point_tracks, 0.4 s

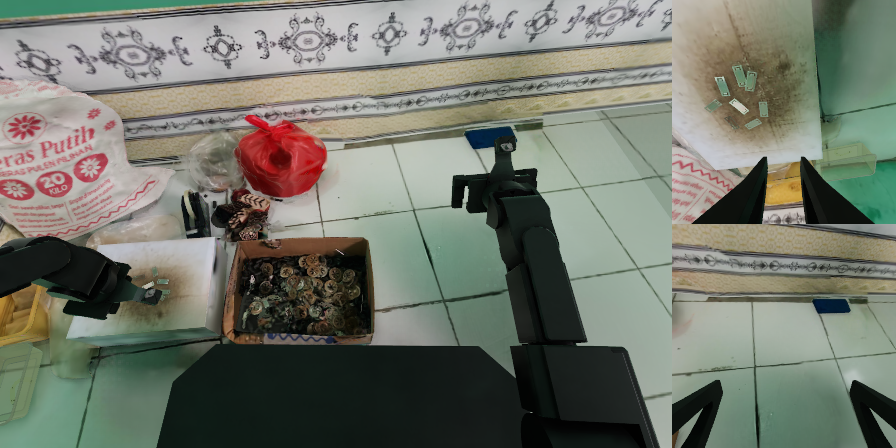R 302 -93 616, 10 -47 88, 99 -7 -15, 99. L -447 154 608, -25 46 85, -12 86 -50, 25. Base. Camera 835, 1 -50 -86
0: (505.6, 202.2, 0.511)
1: (452.1, 181.5, 0.625)
2: (513.2, 176.1, 0.608)
10: (90.3, 282.2, 0.506)
11: (111.0, 310.6, 0.597)
12: (121.7, 288.8, 0.620)
base: (0.000, 0.000, 0.000)

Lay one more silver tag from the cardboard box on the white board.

done
